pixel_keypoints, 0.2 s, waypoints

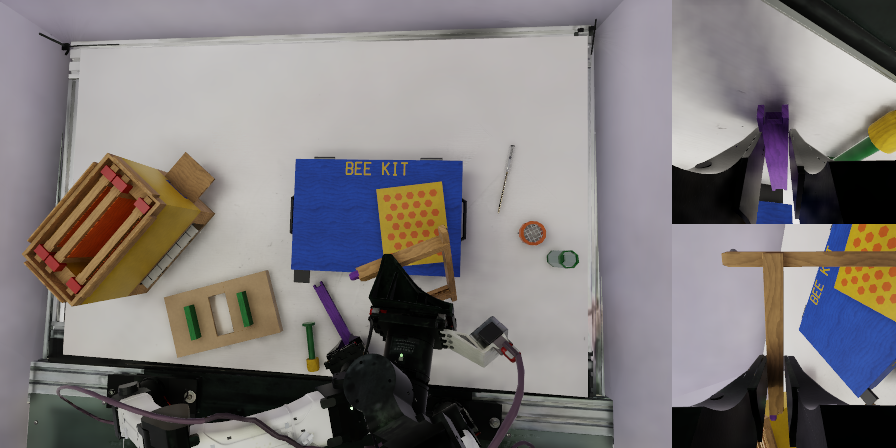R 79 61 587, 23 -83 51, 27 56 79, 13. L 28 242 869, 11 2 99, -86 49 9, 20. Camera 896, -13 -5 -99

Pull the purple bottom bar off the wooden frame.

R542697500557562509559572492 L511704506513682504521675506
